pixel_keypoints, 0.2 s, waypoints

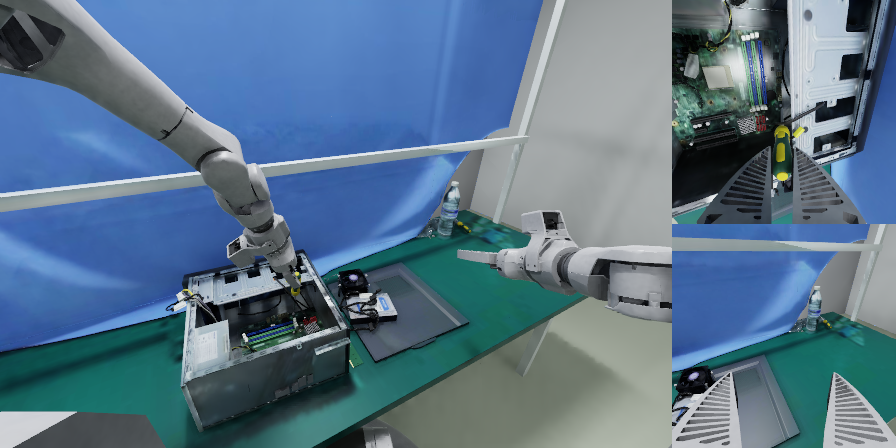R 370 74 666, -2 2 100, 100 1 2, 119. L -111 149 734, 18 63 75, -31 -69 65, 26. Base. Camera 655, 0 -89 -45

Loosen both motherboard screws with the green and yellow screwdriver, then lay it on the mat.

R683553500623545500676545500 L444548499458580488459589511 B500500500
